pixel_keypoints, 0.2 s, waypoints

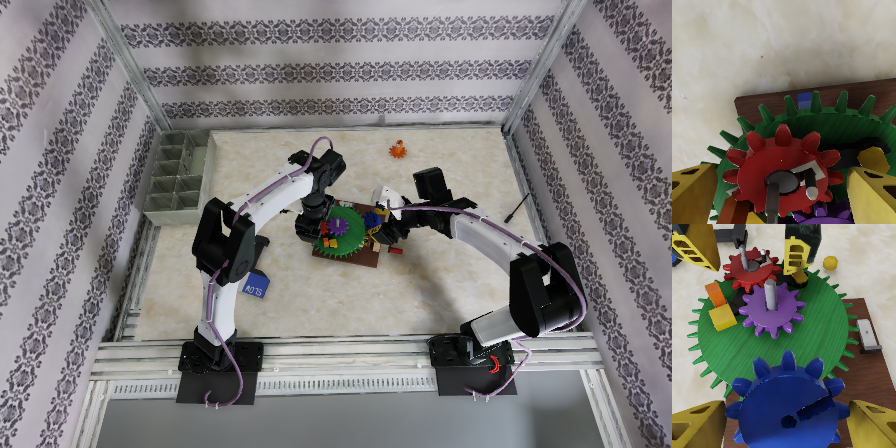R 101 -6 946, -75 12 65, 29 -83 48, 60. L -49 7 986, 3 50 86, 34 -82 46, 65. Camera 957, -1 -50 -87

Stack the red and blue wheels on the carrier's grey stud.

R581487500537513503542481497 L476462479485483480475519482
